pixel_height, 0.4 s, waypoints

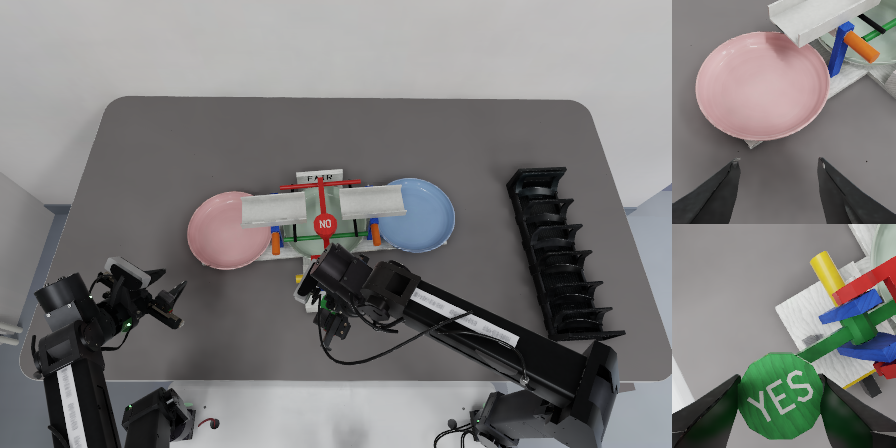R 5 743 186, -30 95 13, 43 1 90, 45. L -295 724 226, 37 65 67, 87 1 -49, 44. Camera 896, 1 90 43, 100 -1 0

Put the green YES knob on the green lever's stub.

R333307139500500500455 L171280172500500500501
